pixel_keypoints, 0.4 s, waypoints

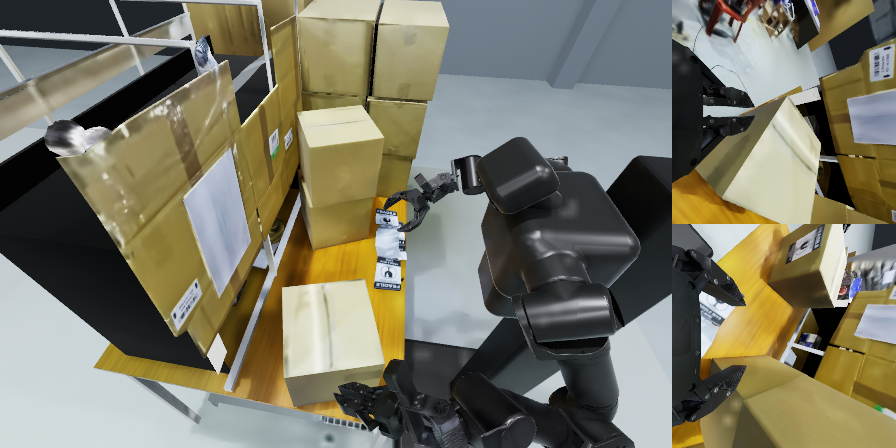R 193 -7 1150, -79 56 27, -38 -78 51, 103. L 14 401 720, -76 12 64, 55 -42 72, 15. Camera 1041, 1 -70 -72

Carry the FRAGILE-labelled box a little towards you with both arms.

R568481481553532484533492466 L553780500512755497507763512
